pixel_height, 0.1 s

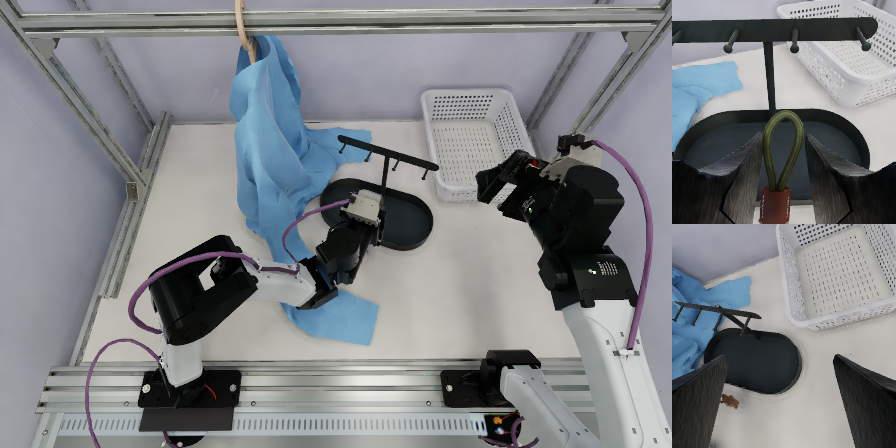R 288 548 411, -3 28 96, 93 35 -8, 84. L 73 693 457, 39 -2 92, 92 -2 -39, 33. Camera 855, -1 86 51, 100 1 0

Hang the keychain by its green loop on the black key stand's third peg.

R503182307500500500500 L378190194512498487493
